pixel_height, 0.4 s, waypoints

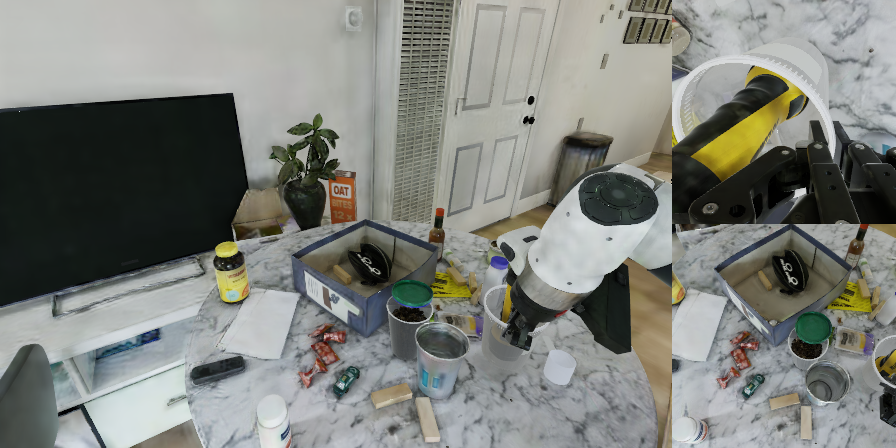R 308 454 465, 5 92 40, -47 37 -80, 10. Camera 601, -1 45 90, 100 2 0

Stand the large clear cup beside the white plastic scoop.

R507340132493503506499
